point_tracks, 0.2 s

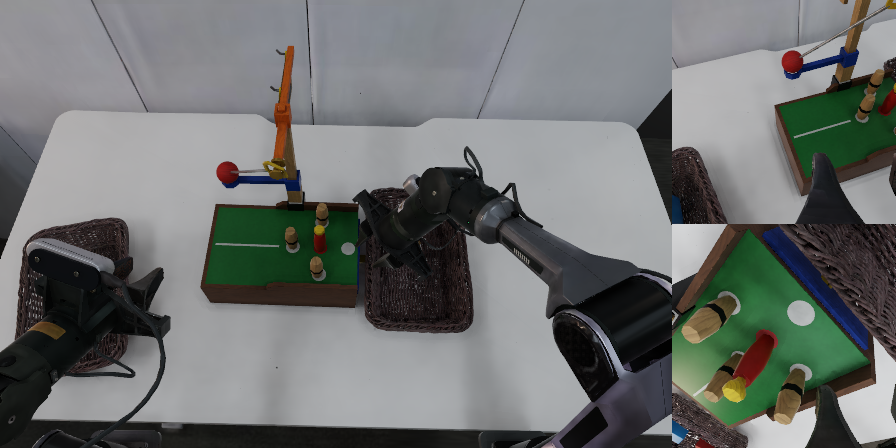R 60 45 791, -40 40 82, 63 78 -7, 37. L -251 62 607, 27 -45 85, 95 29 -14, 37. Camera 884, 1 -48 -88
0: (409.7, 221.9, 0.692)
1: (360.9, 237.6, 0.793)
2: (382.5, 264.2, 0.789)
10: (70.3, 332.7, 0.504)
11: (159.9, 279.2, 0.603)
12: (120.4, 265.7, 0.611)

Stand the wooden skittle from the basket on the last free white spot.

0: (410.7, 222.1, 0.697)
1: (363.4, 240.8, 0.798)
2: (391.9, 259.3, 0.802)
10: (70.3, 332.5, 0.504)
11: (160.1, 279.3, 0.603)
12: (120.1, 265.6, 0.611)
